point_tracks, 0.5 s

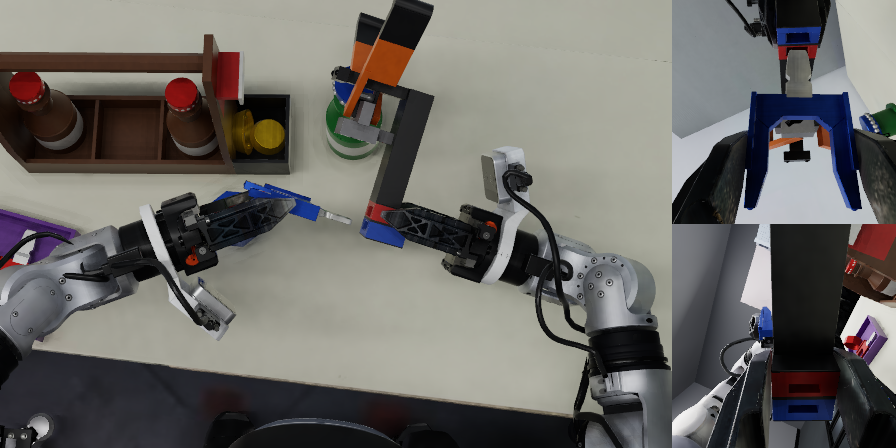R 47 -8 822, -94 -30 -18, -14 -13 98, 30. L -50 -18 802, 93 -34 10, -16 -14 98, 55. Camera 967, 0 -25 -97
0: (515.5, 255.7, 0.843)
1: (396.6, 218.4, 0.798)
2: (385.1, 211.5, 0.847)
10: (142.2, 251.3, 0.790)
11: (273.4, 197.6, 0.839)
12: (281.9, 208.4, 0.766)

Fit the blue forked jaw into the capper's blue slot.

0: (515.4, 255.8, 0.843)
1: (393.0, 216.3, 0.812)
2: (388.3, 213.5, 0.832)
10: (150.5, 258.8, 0.797)
11: (281.8, 205.5, 0.824)
12: (285.0, 209.5, 0.790)
